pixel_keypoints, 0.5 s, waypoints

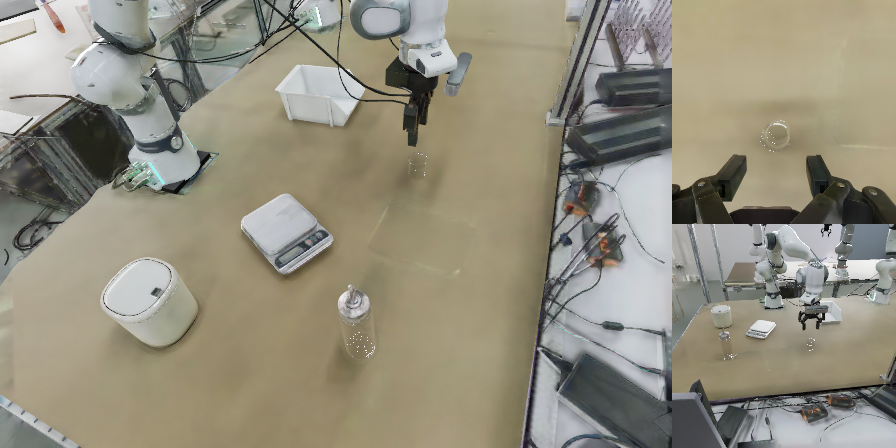R 195 -217 948, 11 65 75, -40 72 -56, 64. Camera 731, -11 -65 -75

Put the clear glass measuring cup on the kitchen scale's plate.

R583334559586380552577411554
